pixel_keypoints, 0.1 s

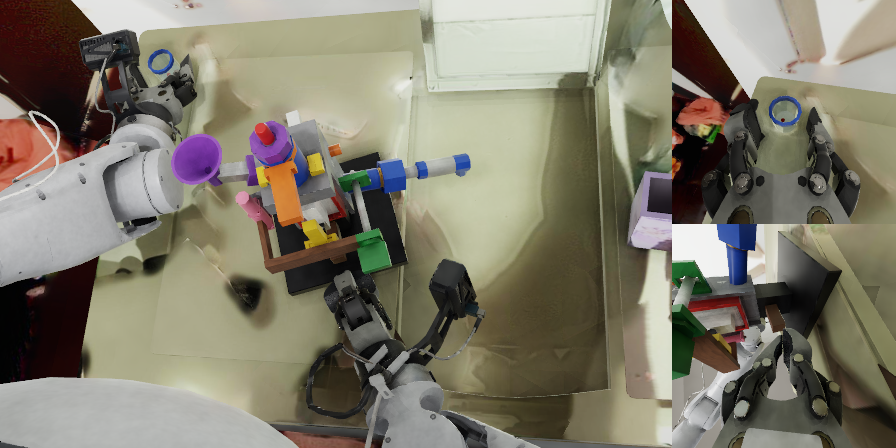R 9 63 841, -33 -68 65, 35 56 75, 0. L -243 -220 1040, -2 -72 69, 97 -19 -17, 60. Camera 847, -23 -33 -92

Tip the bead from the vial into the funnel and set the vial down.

L317348500355261500305278500
